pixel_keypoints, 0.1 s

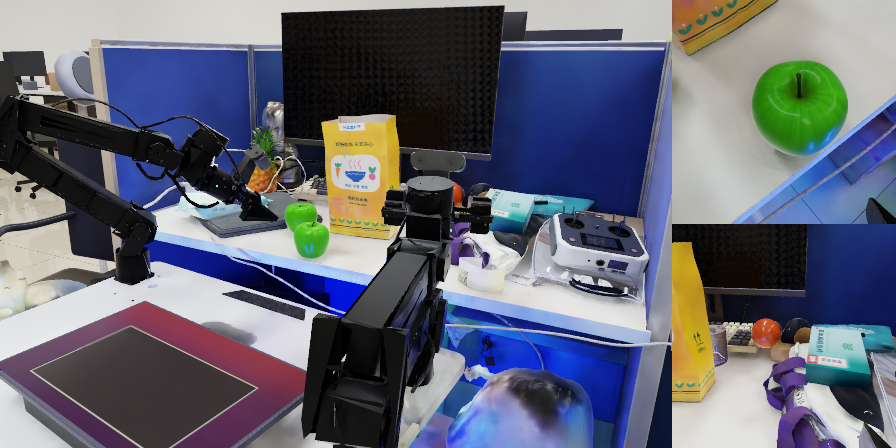R 176 -41 903, 29 -39 88, 96 10 -27, 88. L -146 -27 1116, 74 44 51, 40 31 -86, 88. Camera 412, 0 -96 -30

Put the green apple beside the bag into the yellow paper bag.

L385440501441494497427472499
